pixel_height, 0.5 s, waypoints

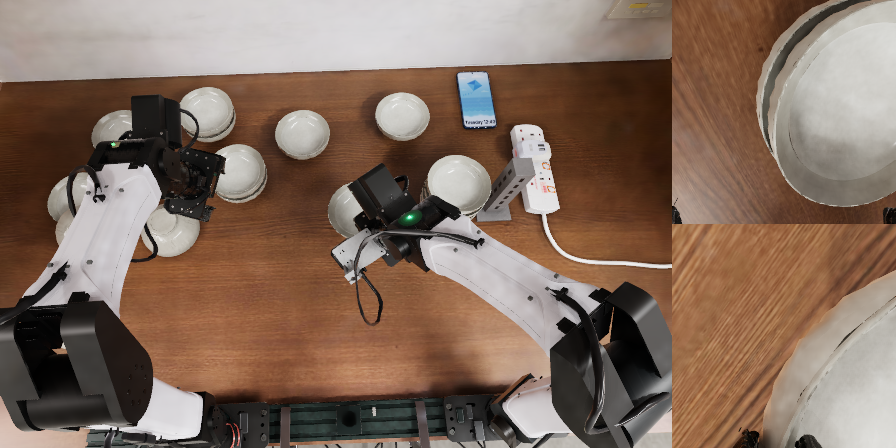R 66 710 257, -12 93 34, -60 -35 72, 10. L -228 659 320, 11 94 32, 27 -33 90, 65. Camera 793, -1 93 36, 100 1 0

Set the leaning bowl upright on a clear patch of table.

R369243091491499510490 L213189134500500500499
